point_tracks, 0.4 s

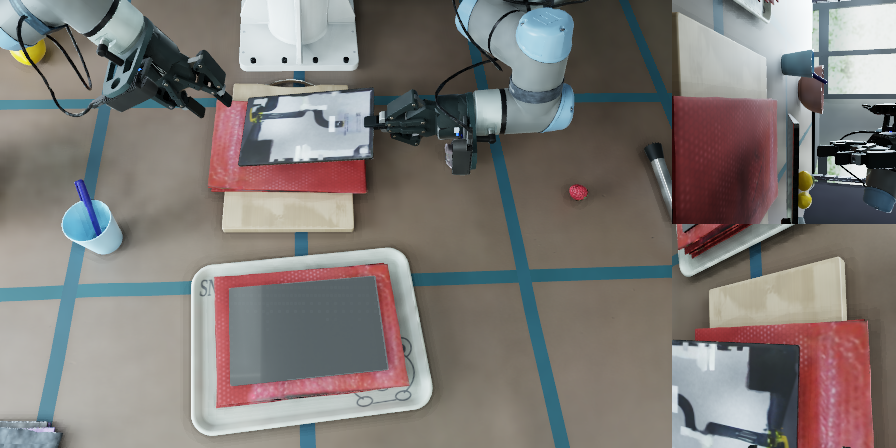R -210 -202 812, 51 38 77, -86 18 48, 60. L 62 -178 835, -98 4 19, -19 -42 -89, 6. Camera 799, 5 -41 -91
0: (158.0, 61.0, 0.720)
1: (231.5, 99.0, 0.793)
2: (197.1, 112.8, 0.832)
10: (441.0, 117.7, 0.812)
11: (370.5, 118.6, 0.824)
12: (372.3, 127.5, 0.847)

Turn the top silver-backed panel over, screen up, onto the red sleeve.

0: (141.5, 50.2, 0.700)
1: (223.7, 83.2, 0.758)
2: (194.5, 102.7, 0.807)
10: (443.5, 111.8, 0.800)
11: (372.3, 107.9, 0.799)
12: (372.2, 115.5, 0.818)
